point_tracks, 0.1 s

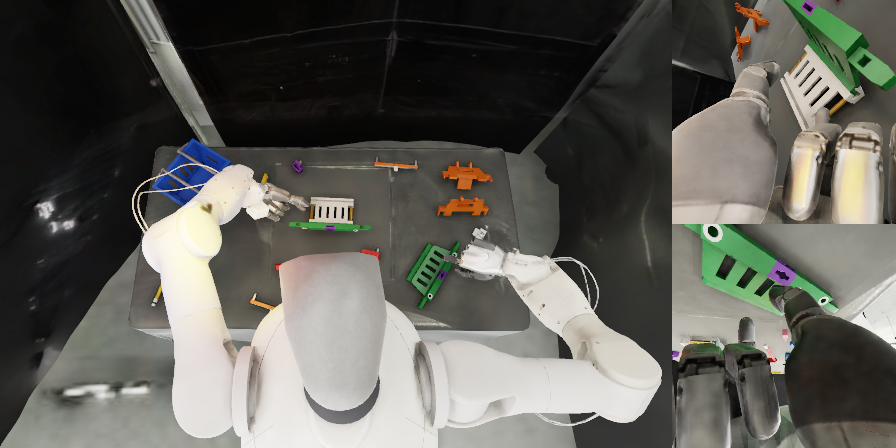R 341 117 1153, -29 13 95, 71 70 12, 29, tips -48 -74 198, -45 -112 198, -25 -77 96, -5 -80 91, 13 -87 82. L -100 -46 1193, 89 43 17, -25 15 96, 58, tips -53 63 198, -51 132 199, -25 77 98, -4 79 93, 14 85 83. Camera 1210, 0 -32 -95
0: (479.6, 262.7, 1.039)
1: (447.9, 258.5, 1.150)
2: (459.3, 270.1, 1.155)
3: (-0.048, -0.074, 0.198)
4: (-0.045, -0.112, 0.198)
5: (-0.025, -0.077, 0.096)
6: (-0.005, -0.080, 0.091)
7: (0.013, -0.087, 0.082)
10: (266.0, 190.9, 1.172)
11: (300.5, 210.9, 1.230)
12: (305.0, 206.2, 1.156)
13: (-0.053, 0.063, 0.198)
14: (-0.051, 0.132, 0.199)
15: (-0.025, 0.077, 0.098)
16: (-0.004, 0.079, 0.093)
17: (0.014, 0.085, 0.083)

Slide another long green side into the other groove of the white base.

0: (478.2, 266.9, 1.053)
1: (446.3, 262.2, 1.163)
2: (459.0, 273.1, 1.171)
4: (-0.045, -0.111, 0.198)
10: (266.0, 190.9, 1.173)
11: (300.5, 211.0, 1.231)
12: (305.1, 206.0, 1.154)
14: (-0.051, 0.131, 0.199)
